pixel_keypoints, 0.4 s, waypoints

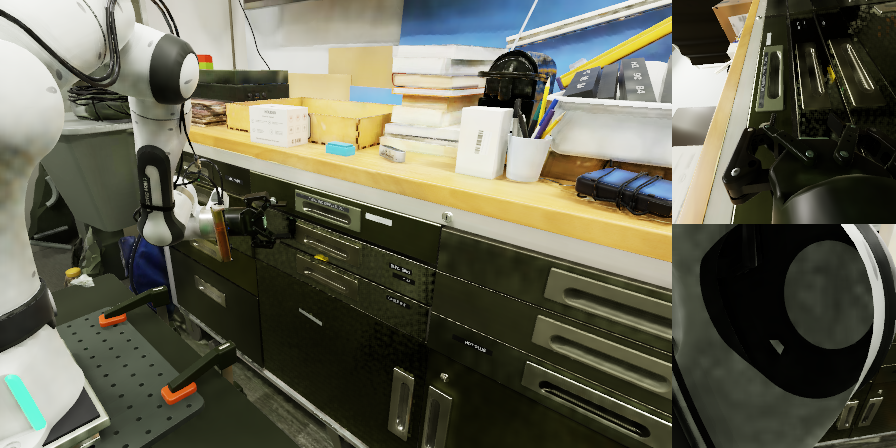R -121 -10 991, 100 -2 -4, 4 89 46, 88. Camera 535, 1 -93 -38

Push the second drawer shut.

R399500484443479491447512472
